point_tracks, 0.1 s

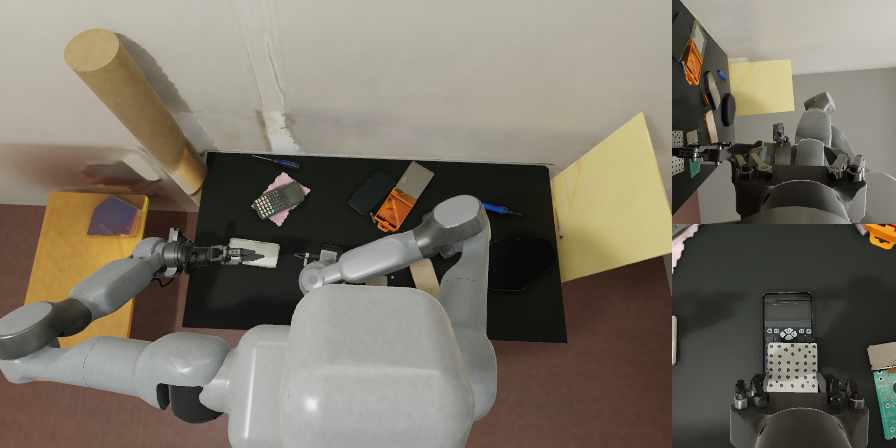R -25 174 1236, 3 12 99, 98 17 -5, 64. L -202 78 1007, 99 -5 -9, -10 -21 -97, 80. Camera 1274, 1 -29 -96
0: (325.8, 280.1, 1.117)
1: (314.8, 277.0, 1.238)
2: (341.2, 281.7, 1.233)
10: (212.0, 256.2, 1.018)
11: (251.1, 251.5, 0.958)
12: (262.6, 257.0, 1.056)

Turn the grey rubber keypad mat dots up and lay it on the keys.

0: (326.2, 275.3, 1.125)
1: (316.1, 272.9, 1.246)
2: (340.4, 277.2, 1.242)
10: (212.0, 256.2, 1.018)
11: (251.1, 251.6, 0.959)
12: (262.6, 257.0, 1.055)
